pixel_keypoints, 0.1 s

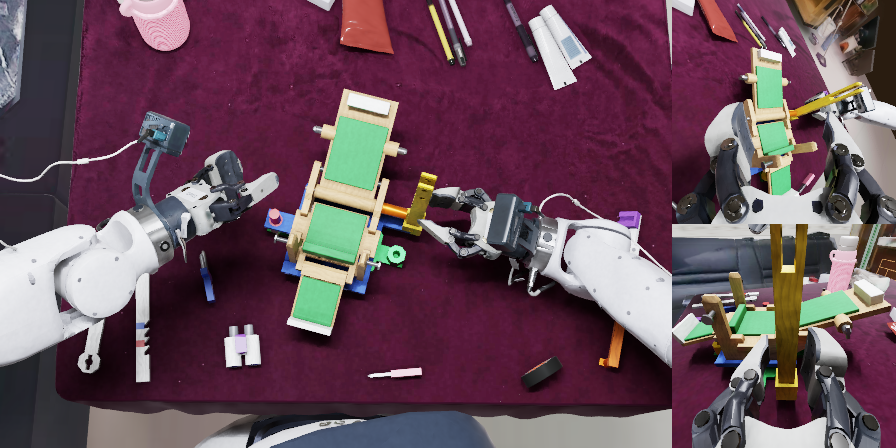R 124 -18 1233, -96 -28 0, 28 -94 22, 31. L -100 -63 1122, 74 -49 46, 62 25 -74, 70. Camera 1326, 0 -24 -97

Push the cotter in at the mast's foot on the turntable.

R700538497610533502620476503 L342494500440435501402413498
